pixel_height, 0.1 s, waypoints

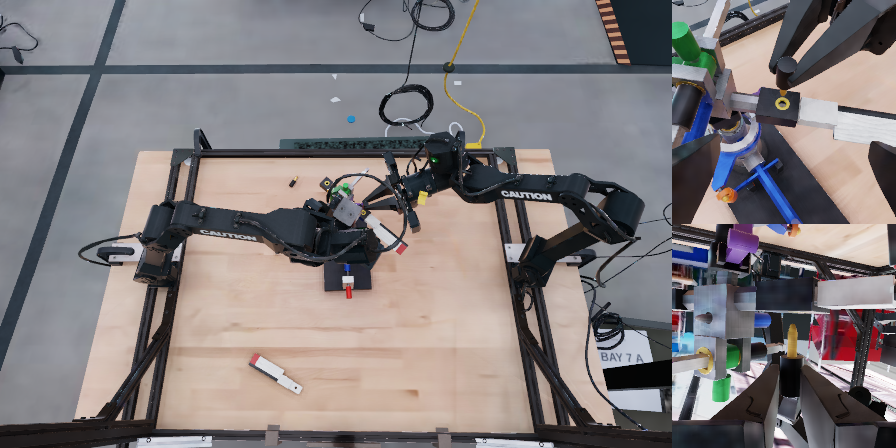R 57 804 402, -93 24 -26, 29 8 -95, 11. L 22 800 351, 40 71 58, 81 3 -59, 79. Camera 1023, -2 92 40, 100 2 0

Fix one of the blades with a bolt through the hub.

R368205220496500500489 L354224224500500500501
